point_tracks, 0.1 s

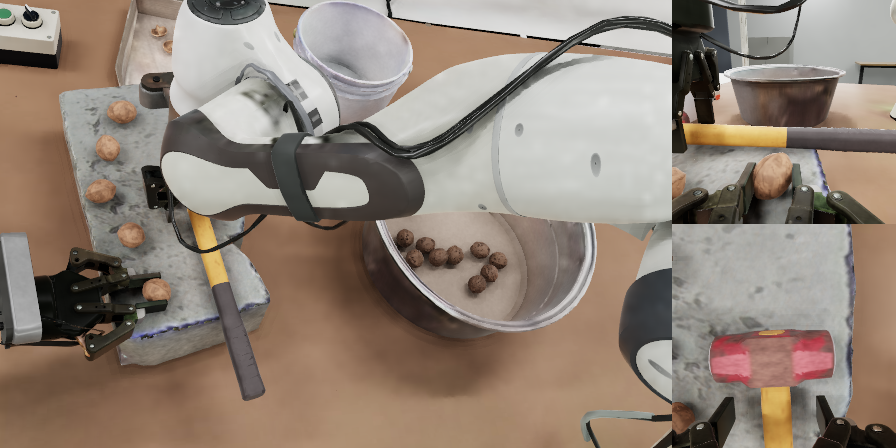R -187 -19 837, -25 50 83, 90 -18 39, 70. L -226 85 767, 86 -9 51, 33 84 -42, 33. Camera 847, 25 -50 -83
0: (203.8, 157.0, 0.738)
1: (163.1, 215.6, 0.820)
2: (229.5, 204.1, 0.854)
10: (47.1, 307.9, 0.706)
11: (157.8, 312.2, 0.756)
12: (148.8, 274.2, 0.778)

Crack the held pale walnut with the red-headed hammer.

0: (203.8, 156.9, 0.738)
1: (164.8, 215.2, 0.820)
2: (228.0, 204.4, 0.853)
10: (45.7, 306.0, 0.712)
11: (152.4, 298.0, 0.771)
12: (148.8, 283.5, 0.779)
